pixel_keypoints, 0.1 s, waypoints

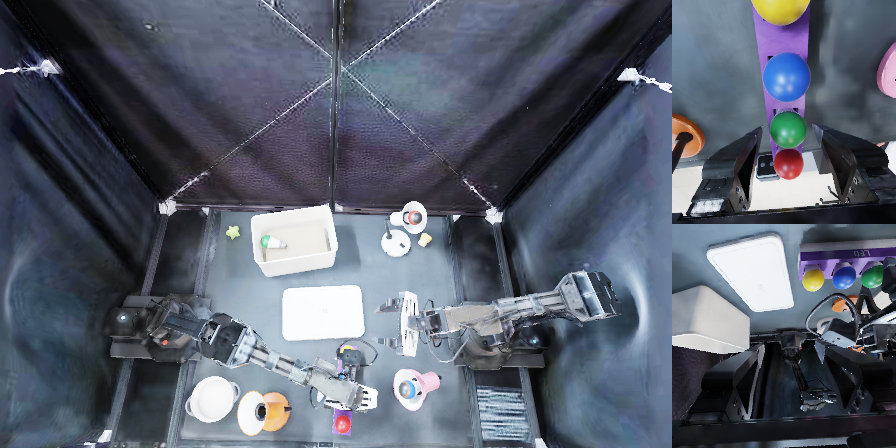R 109 264 994, -66 25 71, -12 89 -43, 61. L 25 487 1053, -2 45 89, 100 10 -2, 60. Camera 1230, 3 -44 -90

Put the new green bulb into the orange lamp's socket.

R578645500543625502540676499 L511760500522764500497760500
